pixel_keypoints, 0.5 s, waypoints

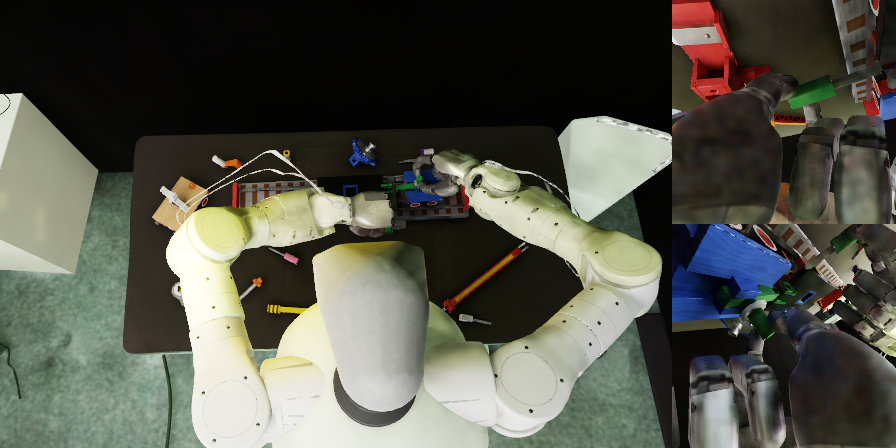R 204 -110 1278, -63 28 73, 6 95 -31, 12, tips -28 -87 195, -25 -103 195, -15 -76 100, 4 -80 92, 22 -87 79. L 133 13 1284, 36 28 89, 88 -41 -23, 16, tips -31 92 191, -30 115 191, -12 79 97, 5 80 91, 24 86 80. Camera 1301, -1 -32 -95

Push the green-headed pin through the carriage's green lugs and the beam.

R620408500581429498582440501t500501501i500500500 L540483503558501504551507501i500500500
